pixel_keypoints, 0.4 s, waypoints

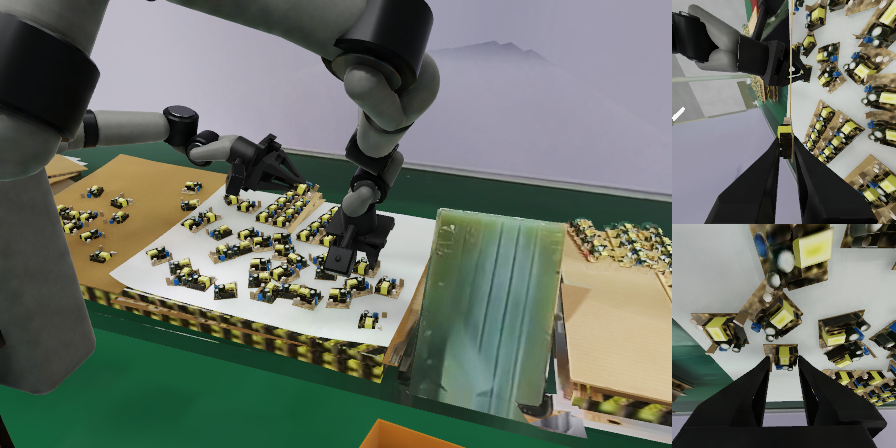R 49 66 917, 10 73 67, -92 -19 35, 34. L -69 -73 953, 88 48 -1, -40 74 53, 16. Camera 522, 0 -88 -48

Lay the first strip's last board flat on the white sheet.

R526448489546542478508521492 L405396502460449498464436507
